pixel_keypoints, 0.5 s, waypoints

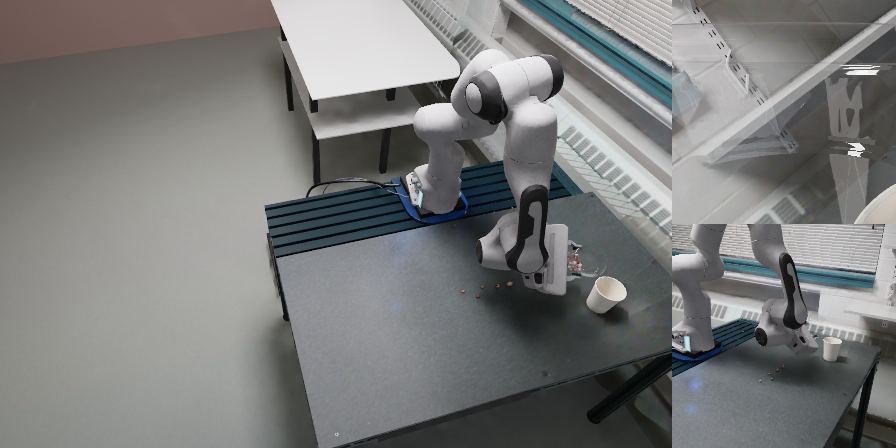R 686 107 1254, 99 10 4, -9 99 -11, 65. Camera 1151, 0 -66 -75

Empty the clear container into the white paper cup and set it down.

R722550515759524516756560541
